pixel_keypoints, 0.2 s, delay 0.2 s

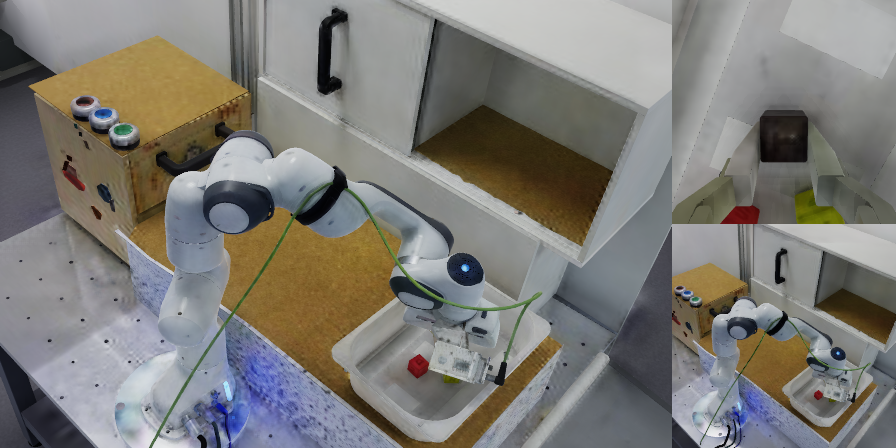R 242 266 1639, 2 56 83, 94 27 -20, 32. Camera 1300, 6 -74 -67

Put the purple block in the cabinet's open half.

R616635493605669492614674496
